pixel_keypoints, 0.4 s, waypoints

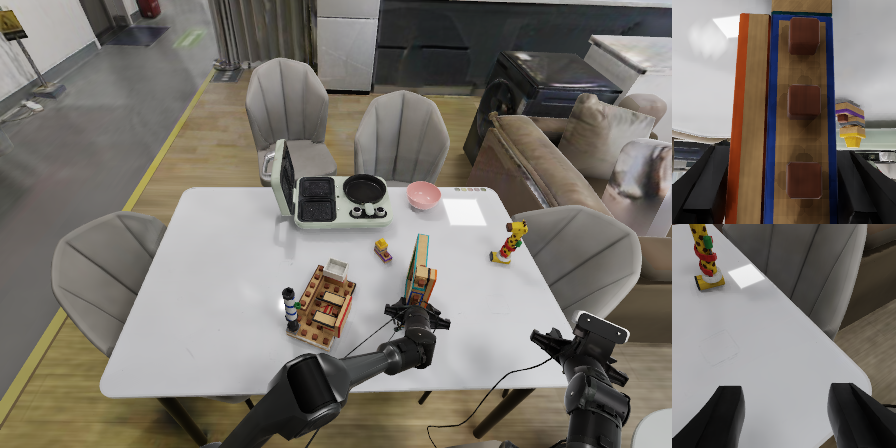R 486 243 679, 46 -9 88, 83 40 -39, 43. L 209 214 866, 19 -15 97, -97 -19 16, 48. Camera 875, 2 -69 -73

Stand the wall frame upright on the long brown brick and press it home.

R745717500715662502752689498 L572619448558590455580588457
